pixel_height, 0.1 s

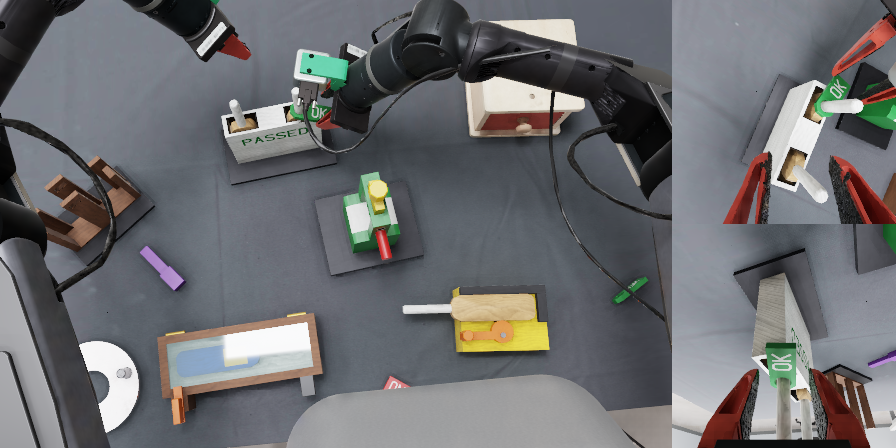R -10 761 334, -52 85 6, -13 -1 -99, 41. L -126 661 375, 45 89 5, 55 -24 -80, 31. Camera 921, 0 98 22, 100 0 0

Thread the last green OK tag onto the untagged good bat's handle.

R333103175501501499501 L234045260500500500501
